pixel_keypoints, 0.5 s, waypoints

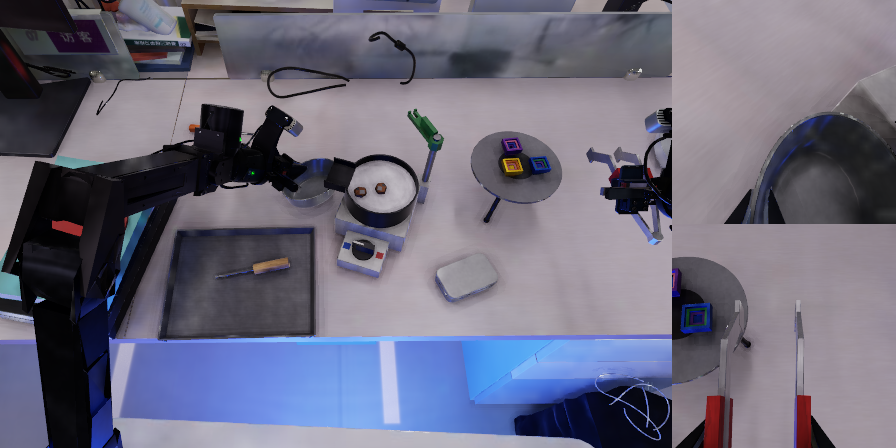R 406 -54 630, 0 -22 98, 100 -1 0, 44. L -66 -101 845, 69 -6 72, 64 51 -57, 6. Camera 722, 0 -51 -86

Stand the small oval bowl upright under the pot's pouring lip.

R859462500775441500818440500 L414422514474433506461418518
